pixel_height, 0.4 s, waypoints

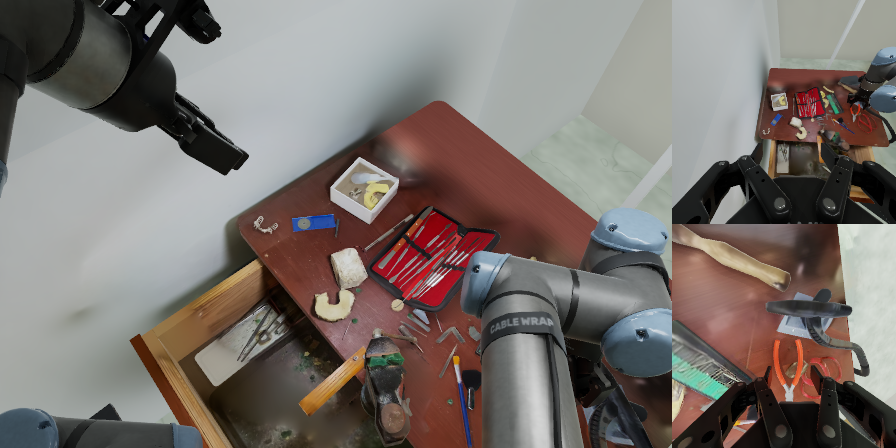R 342 805 217, -2 95 -33, 30 -31 -90, 62. L -128 414 376, 35 88 33, 67 1 -74, 88. Camera 851, 0 84 54, 100 0 0

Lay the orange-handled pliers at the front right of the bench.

R557384043498497501501
